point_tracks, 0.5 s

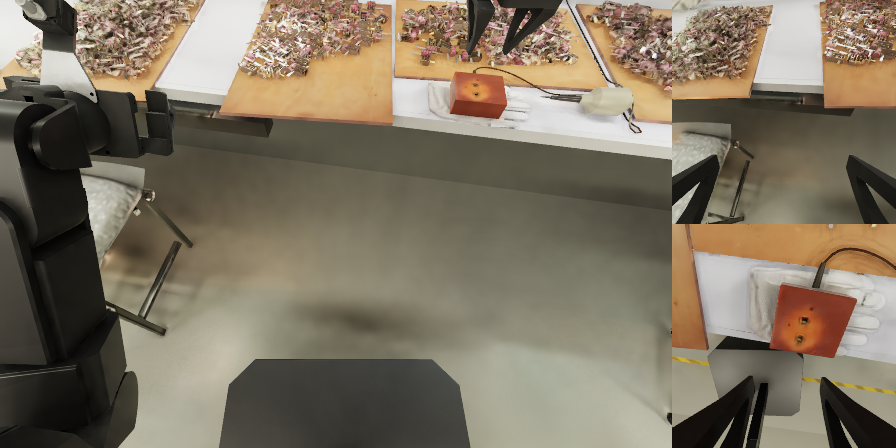R 223 -260 433, -1 50 87, 100 0 1, 51. L -263 -143 378, -8 -46 88, 99 7 12, 100. Base. Camera 366, 0 -50 -87
0: (538.9, -66.5, 0.329)
1: (465.4, 44.5, 0.433)
2: (514.0, 44.7, 0.433)
10: (56.7, 127.9, 0.272)
11: (177.6, 116.0, 0.385)
12: (76.0, 105.5, 0.370)
base: (0.000, 0.000, 0.000)

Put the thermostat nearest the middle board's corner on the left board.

0: (538.8, -66.4, 0.329)
1: (465.5, 44.6, 0.433)
2: (513.8, 44.8, 0.433)
10: (56.8, 128.0, 0.272)
11: (177.6, 116.1, 0.385)
12: (76.1, 105.6, 0.371)
base: (0.024, 0.004, 0.000)
